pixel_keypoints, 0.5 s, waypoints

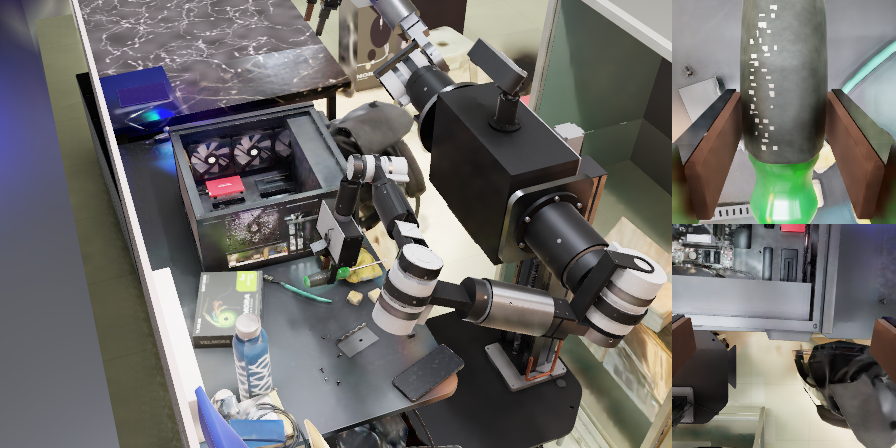R -57 -510 1923, -28 78 56, -37 -62 69, 74. L -18 113 1726, -19 78 59, -36 -62 70, 32. Camera 1392, 0 -75 -66

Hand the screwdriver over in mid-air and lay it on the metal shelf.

L511475488501529487500537500
